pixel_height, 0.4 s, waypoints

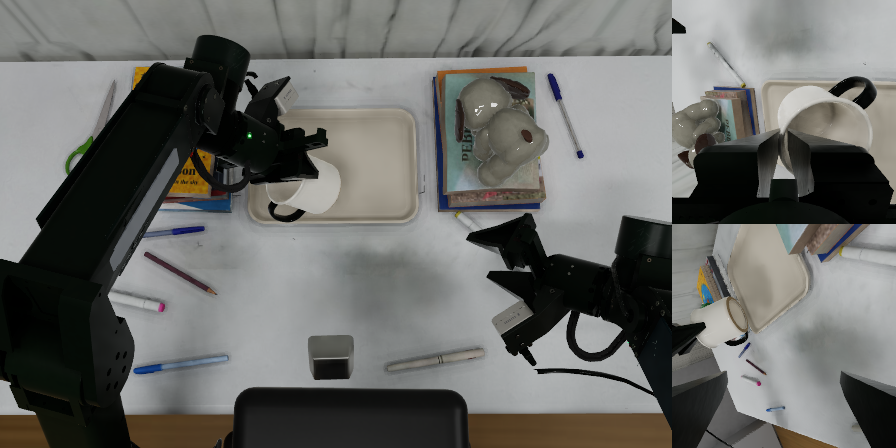R 178 706 144, -71 59 38, 45 80 -40, 83. L -43 707 255, 61 79 -5, -79 61 7, 7. Camera 843, -1 97 26, 100 1 0

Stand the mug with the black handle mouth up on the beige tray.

R545268133500569474501 L305158120531544550493
